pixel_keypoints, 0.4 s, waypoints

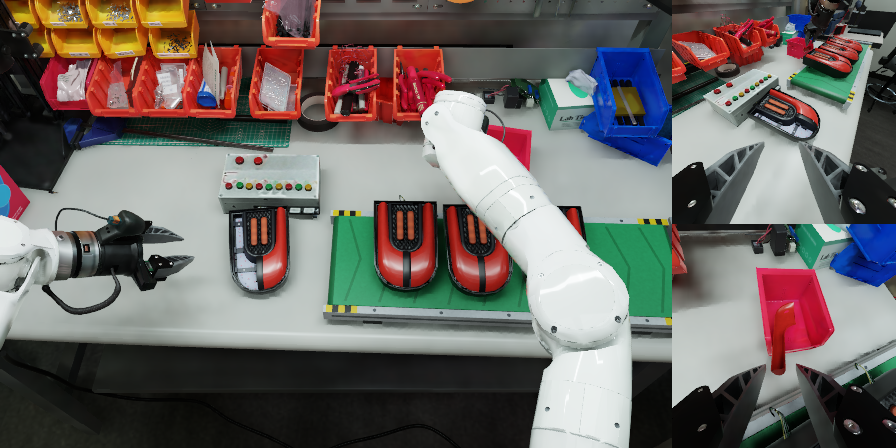R 270 -80 1102, 35 17 92, 90 21 -38, 35. L -265 46 995, 71 0 71, 50 71 -50, 39. Camera 965, -4 -56 -83

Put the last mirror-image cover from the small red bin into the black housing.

R632418521629438517653445519 L279544500354561499340520501
